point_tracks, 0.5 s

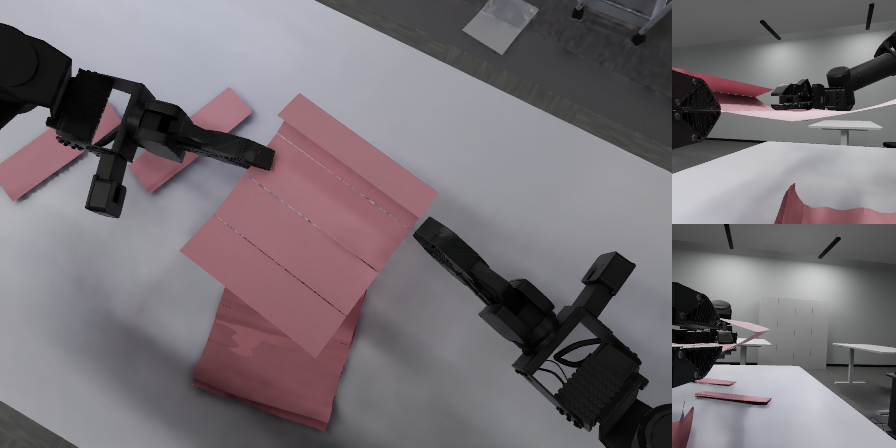R 111 11 570, -72 -67 17, 5 19 98, 17. L -92 -83 603, 96 27 -4, 0 18 98, 1. Camera 748, 0 -17 -98
0: (505.5, 303.1, 0.550)
1: (430.1, 230.2, 0.552)
2: (425.8, 235.6, 0.589)
10: (174.4, 134.5, 0.608)
11: (264.8, 161.7, 0.614)
12: (262.3, 156.5, 0.592)

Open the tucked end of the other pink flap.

0: (475.1, 301.0, 0.571)
1: (403.5, 230.8, 0.568)
2: (399.4, 235.7, 0.605)
10: (174.1, 134.0, 0.608)
11: (264.5, 160.8, 0.613)
12: (262.2, 156.0, 0.593)
